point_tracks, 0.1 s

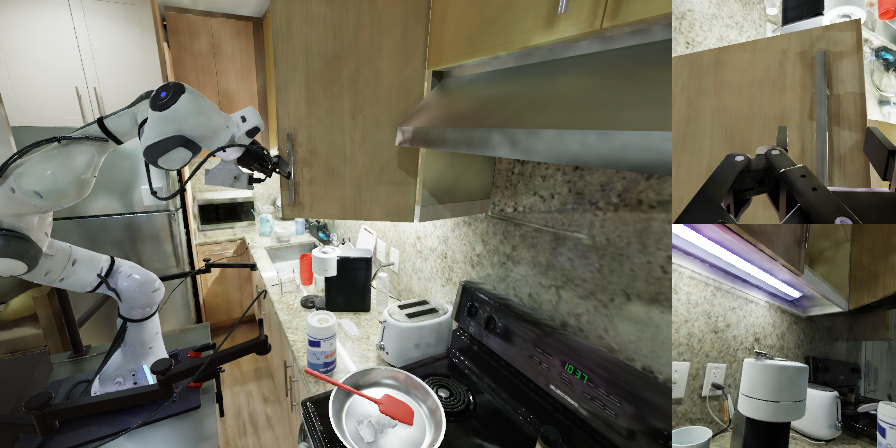R -155 -134 854, 43 28 86, -87 -15 48, 60. Camera 863, 0 -95 -30
0: (249.2, 153.9, 0.750)
1: (290.4, 175.7, 0.835)
2: (267.4, 173.6, 0.873)

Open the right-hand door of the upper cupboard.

0: (247.6, 154.0, 0.747)
1: (288.5, 176.4, 0.833)
2: (265.3, 174.1, 0.869)
